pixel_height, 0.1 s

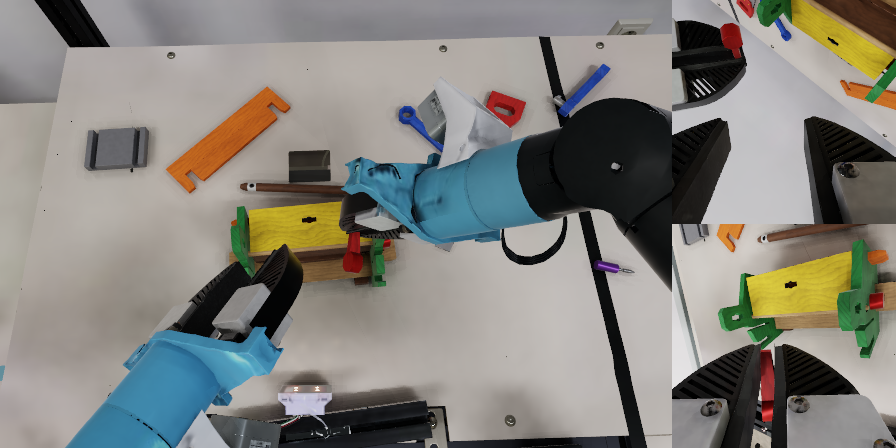R 24 431 158, -58 80 14, 80 59 -7, 9. L -65 394 101, 40 45 80, -74 67 -1, 51. Camera 619, 0 94 34, 100 0 0

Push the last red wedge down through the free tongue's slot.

R335210203495510514491 L262269223501501500501
